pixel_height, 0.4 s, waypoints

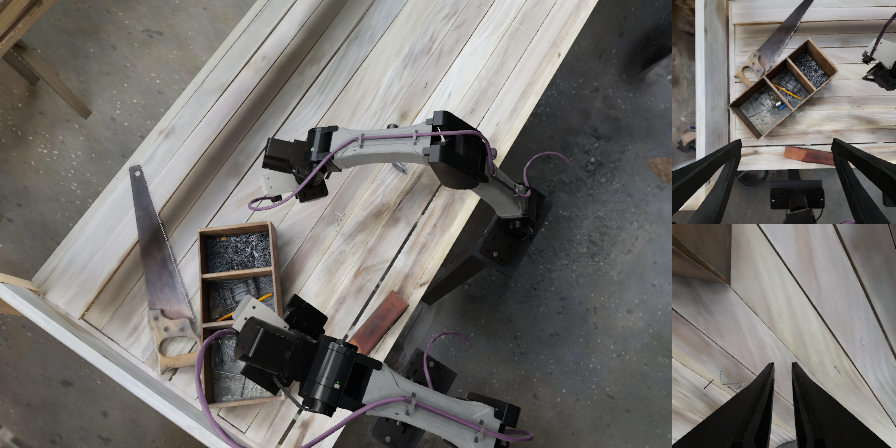R -81 1102 396, -20 98 7, -30 -13 95, 17. L -104 855 50, -40 88 27, 55 0 83, 90. Camera 1169, 0 96 27, 100 0 0

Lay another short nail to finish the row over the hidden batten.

R330221077480558495501 L274336314
